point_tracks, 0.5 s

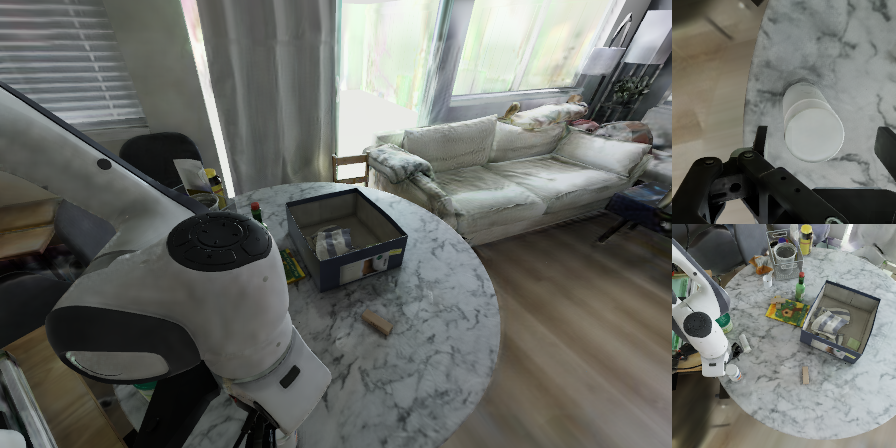R -96 284 405, -4 80 59, -13 -59 79, 79. Camera 583, 2 -81 -59
0: (260.8, 376.8, 0.333)
1: (268.8, 457.3, 0.365)
2: (273.1, 379.6, 0.444)

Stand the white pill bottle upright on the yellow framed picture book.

0: (265.1, 376.6, 0.334)
1: (273.8, 457.9, 0.364)
2: (277.8, 380.3, 0.444)
